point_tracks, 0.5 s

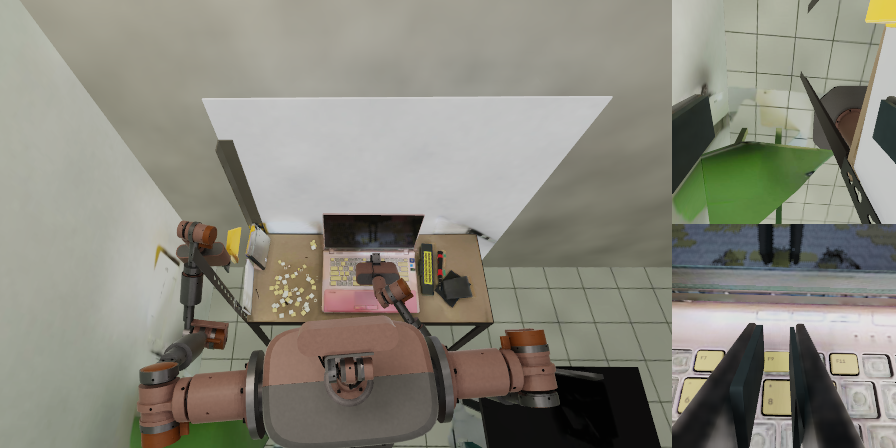R 142 130 1424, 0 -35 94, 100 -1 -1, 12. L -419 158 1316, 2 49 87, 100 -7 2, 78. Camera 1351, -1 -49 -87
0: (377.0, 273.7, 1.311)
1: (369.7, 258.8, 1.424)
2: (378.1, 258.7, 1.423)
10: (203.9, 255.0, 1.211)
11: (229.2, 268.5, 1.316)
12: (200.9, 270.4, 1.315)

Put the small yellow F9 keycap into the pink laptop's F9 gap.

0: (377.0, 273.7, 1.311)
1: (367.6, 258.8, 1.424)
2: (380.1, 258.7, 1.423)
10: (204.4, 254.6, 1.210)
11: (229.7, 268.1, 1.316)
12: (201.3, 270.0, 1.314)
